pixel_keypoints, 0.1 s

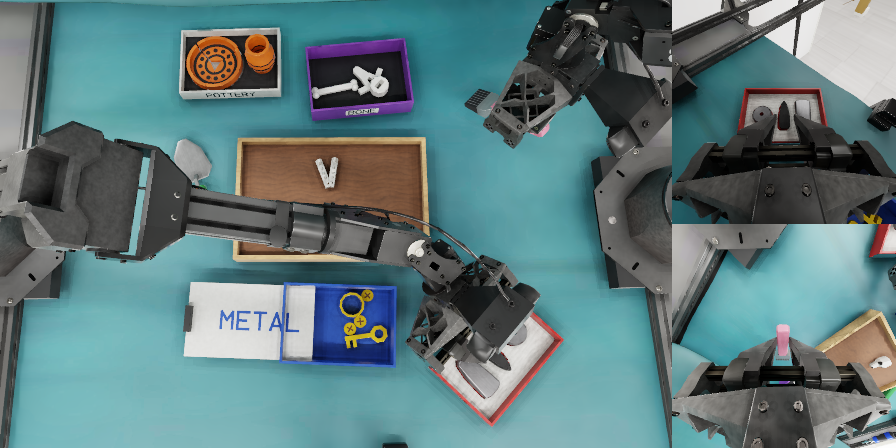R 244 -137 610, 11 27 96, -70 71 -11, 19. L 199 160 618, 58 67 46, -68 71 -16, 29. Camera 673, 0 -20 -98

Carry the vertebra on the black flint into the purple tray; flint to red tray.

R718261500692335498683351502 L614599447647709449673661450
